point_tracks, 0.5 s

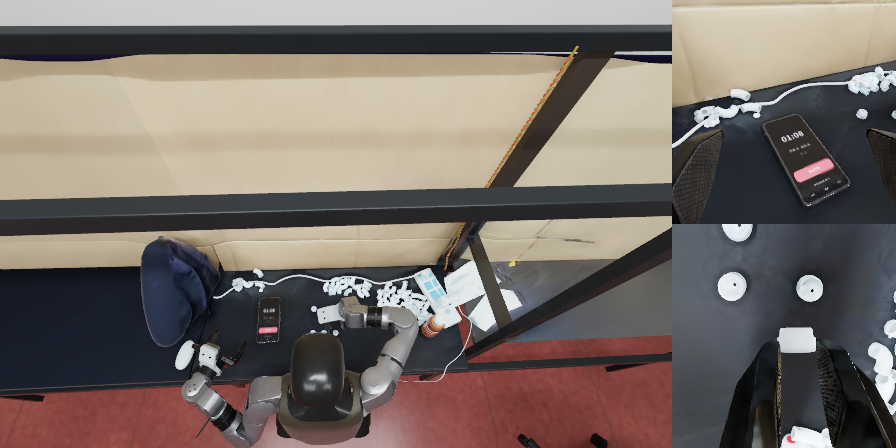R 16 322 1166, -15 41 90, -19 -91 38, 18. L -315 339 1015, 37 -64 68, 93 31 -21, 82. Camera 1233, 2 -53 -85
0: (346.9, 310.6, 1.058)
1: (341.6, 322.1, 1.159)
2: (339.5, 311.2, 1.173)
10: (207.1, 373.3, 0.934)
11: (246.7, 342.5, 1.005)
12: (217.6, 329.7, 1.026)

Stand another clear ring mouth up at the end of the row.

0: (336.9, 327.3, 1.066)
1: (350.2, 330.7, 1.168)
2: (346.9, 324.6, 1.178)
10: (207.1, 373.3, 0.934)
11: (246.7, 342.5, 1.004)
12: (217.6, 329.7, 1.026)
